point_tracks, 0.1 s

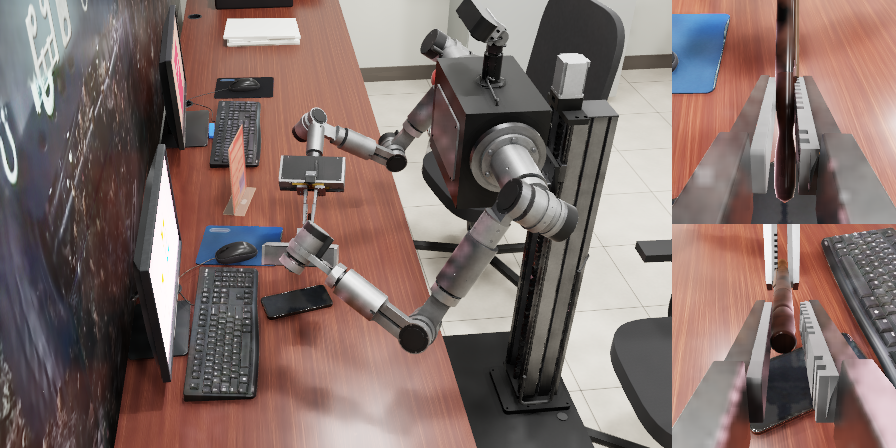R -66 -8 1927, -6 87 -49, -100 -3 6, 12. L -69 58 1879, 6 -7 100, 100 4 -5, 8. Camera 1272, 0 -83 -56
0: (312.1, 178.5, 1.986)
1: (315.2, 220.8, 1.926)
2: (301.9, 220.3, 1.928)
10: (301.5, 254.0, 1.760)
11: (312.4, 248.9, 1.879)
12: (300.6, 248.4, 1.880)

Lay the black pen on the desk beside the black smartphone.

0: (312.2, 178.3, 1.985)
1: (312.7, 220.6, 1.926)
2: (304.5, 220.3, 1.927)
10: (302.4, 253.8, 1.760)
11: (311.8, 248.8, 1.879)
12: (303.3, 248.4, 1.881)
